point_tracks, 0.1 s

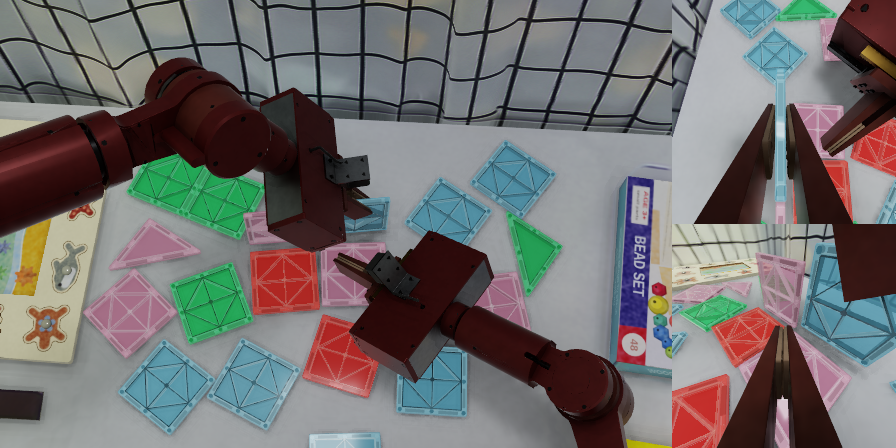R 13 46 941, -72 -34 60, 61 -72 33, 0. L 22 -20 930, 53 31 79, 9 91 -41, 6. Camera 917, 0 -41 -91
0: (435.1, 310.3, 0.868)
1: (342.6, 273.2, 0.937)
2: (353.7, 259.8, 0.944)
10: (293.3, 165.3, 0.835)
11: (357.7, 216.3, 0.924)
12: (355.3, 194.8, 0.935)

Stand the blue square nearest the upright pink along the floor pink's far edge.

0: (439.7, 307.9, 0.869)
1: (346.8, 271.2, 0.938)
2: (357.8, 257.7, 0.945)
10: (290.1, 168.0, 0.841)
11: (353.7, 215.8, 0.932)
12: (351.9, 199.3, 0.940)
